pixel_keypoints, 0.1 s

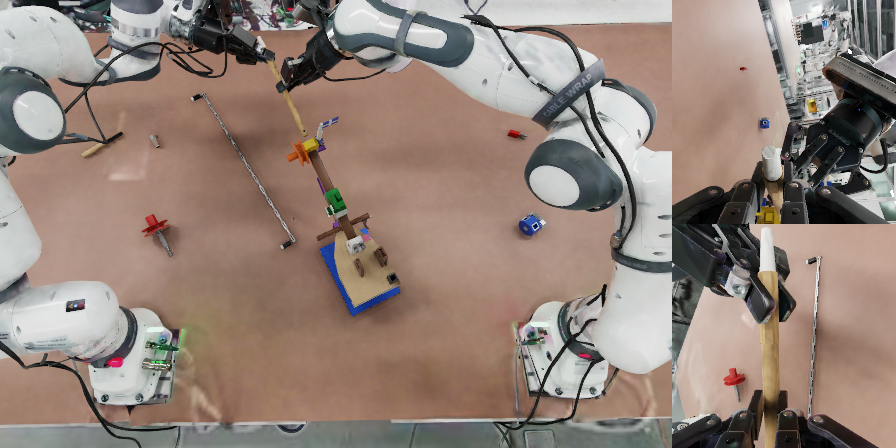R -120 -321 936, -71 37 59, 56 -21 80, 13. L -160 -395 945, 94 34 7, 11 -11 -99, 15. Camera 1042, -1 -34 -94

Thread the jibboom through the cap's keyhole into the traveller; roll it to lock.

R484249499442295490457298508 L385224501433248508433256493
